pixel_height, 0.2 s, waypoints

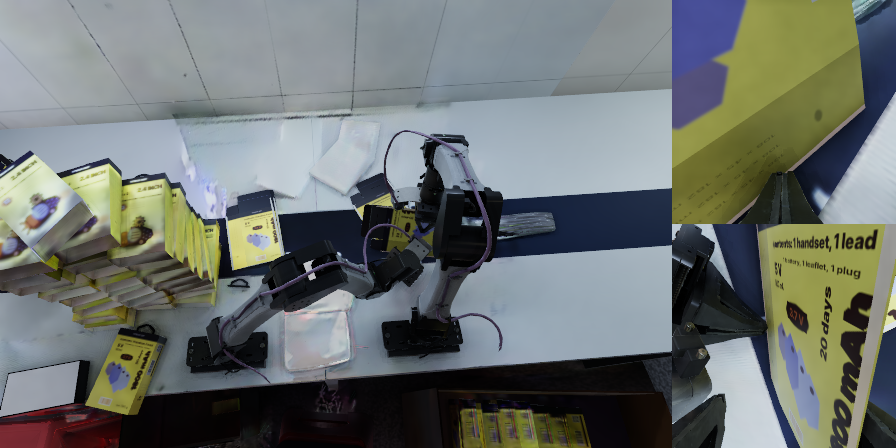R 231 841 445, -3 97 -22, 15 23 96, 60. L 226 955 384, 61 54 57, 68 0 -73, 0. Camera 968, -1 89 46, 100 1 0

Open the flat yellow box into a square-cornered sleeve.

R424218129502500500499
